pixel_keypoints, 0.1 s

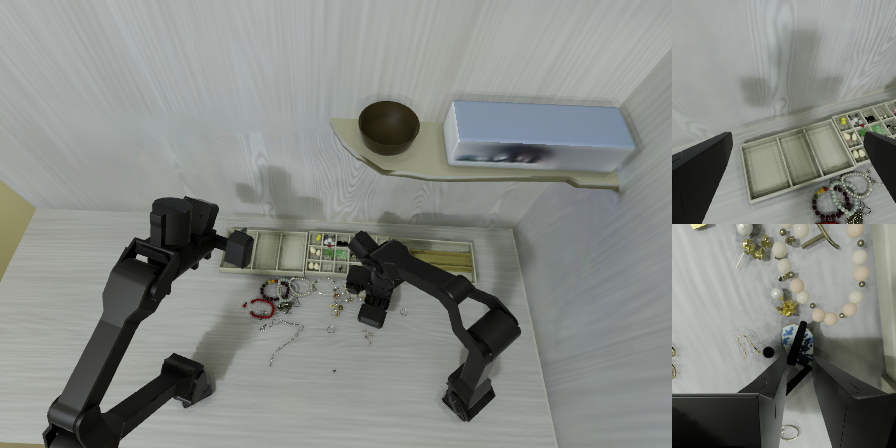R 111 195 1002, 0 51 86, 35 -81 48, 14. L -229 2 785, 24 -35 91, 94 31 -14, 86. Camera 986, 2 -49 -87

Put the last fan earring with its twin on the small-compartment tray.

R549578470542612476545598472 L354537500412514500365490500
